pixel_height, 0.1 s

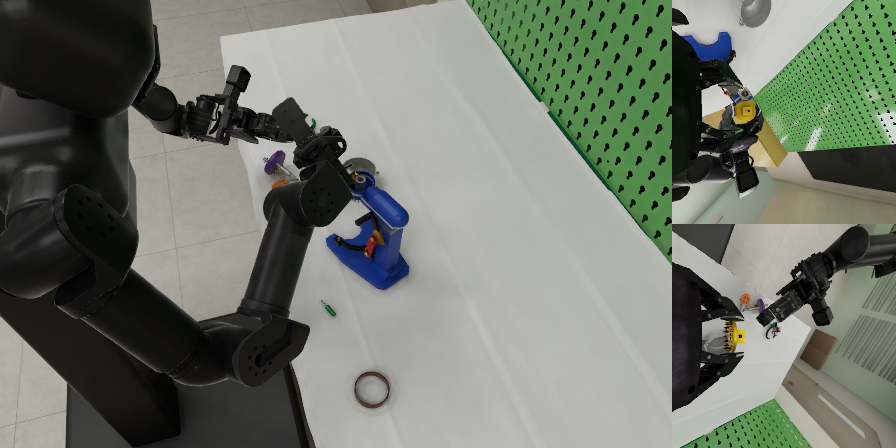R -45 794 837, -13 51 85, 81 -44 38, 48. L -105 797 873, 93 -14 -35, -29 -85 -44, 62. Camera 1050, 0 79 61, 100 0 0

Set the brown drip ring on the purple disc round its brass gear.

R313138259503499500488 L287131253500500500499
